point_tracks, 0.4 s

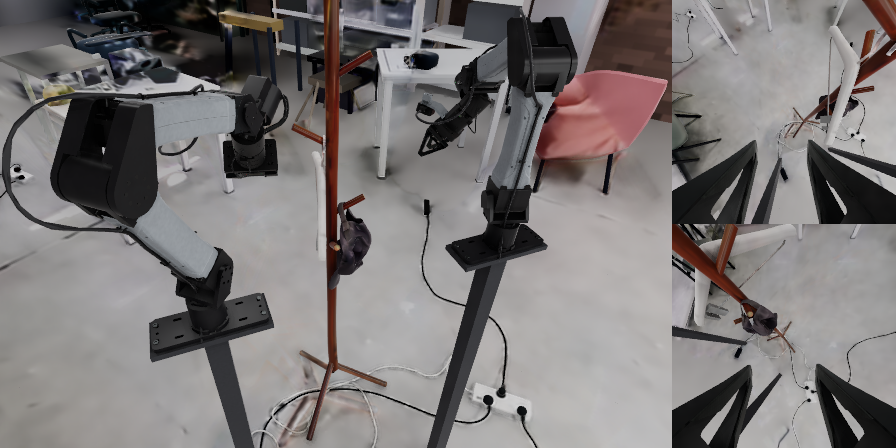R 244 -205 1135, -56 54 62, 48 -40 78, 68. L -177 -110 902, -14 26 96, 98 -7 16, 53. Camera 1620, 0 -80 -60
0: (460.7, 115.9, 1.061)
1: (422.0, 151.9, 1.101)
2: (432.2, 143.2, 1.170)
10: (249.4, 147.9, 0.787)
11: (269.9, 171.3, 0.908)
12: (235.0, 173.1, 0.896)

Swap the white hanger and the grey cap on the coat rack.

0: (452.8, 136.4, 1.103)
1: (415.8, 170.6, 1.126)
2: (419.4, 160.0, 1.201)
10: (273.5, 170.9, 0.811)
11: (288.5, 187.4, 0.934)
12: (255.2, 188.7, 0.920)
